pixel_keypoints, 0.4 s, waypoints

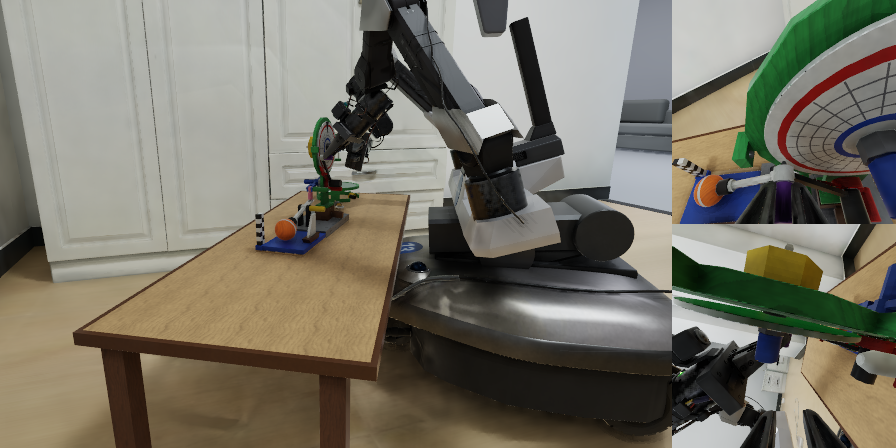R 47 -187 1159, -20 33 -92, -21 90 37, 20. L -18 -173 1069, -67 67 33, 35 -11 93, 11. Camera 600, 0 -97 -25

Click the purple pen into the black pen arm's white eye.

R531384502530392505527408504 L526343501494397495492396505
